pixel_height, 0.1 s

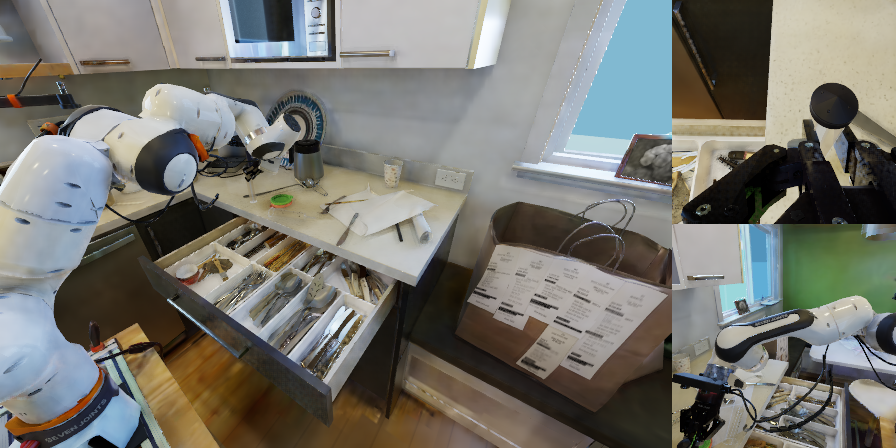R -350 406 1019, -62 67 40, 55 0 84, 19. Camera 535, -1 53 85, 100 2 0

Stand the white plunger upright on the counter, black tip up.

R251178126500500500481
